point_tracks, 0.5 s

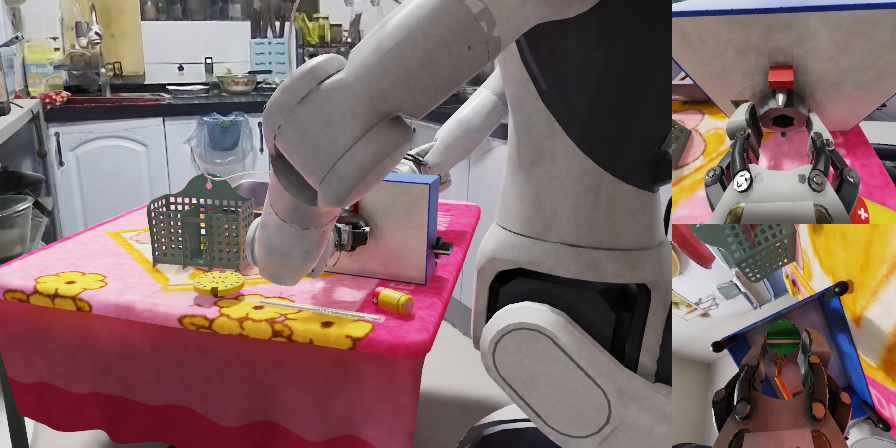R 12 -23 1176, -76 38 -53, 39 92 10, 43. L 24 12 1067, 37 -8 93, 93 9 -36, 61. Camera 395, 0 -96 -28
0: (387.4, 189.9, 1.239)
1: (335.9, 196.8, 1.173)
2: (348.8, 227.2, 1.179)
10: (322.9, 238.1, 0.956)
11: (372.0, 233.4, 1.053)
12: (328.1, 228.7, 1.082)

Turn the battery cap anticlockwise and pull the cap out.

0: (390.4, 201.5, 1.243)
1: (342.5, 208.2, 1.174)
2: (343.4, 218.4, 1.179)
10: (322.9, 237.9, 0.956)
11: (360.7, 232.0, 1.060)
12: (339.0, 229.7, 1.075)
